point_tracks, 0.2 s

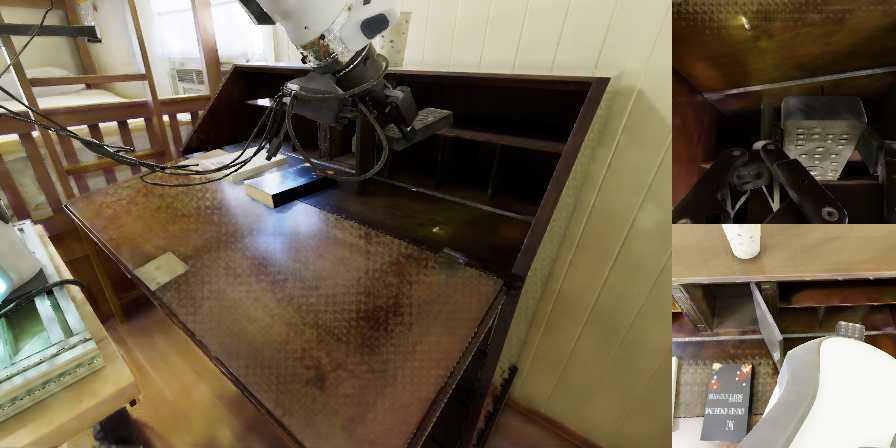R 102 -159 550, 57 43 70, -58 -39 71, 58. Camera 285, -1 -88 -47
0: (359.3, 76.7, 0.465)
1: (413.9, 134.4, 0.522)
2: (380.6, 125.6, 0.578)

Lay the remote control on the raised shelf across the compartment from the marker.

0: (383.4, 75.8, 0.463)
1: (426.1, 128.6, 0.537)
2: (408.5, 124.5, 0.563)
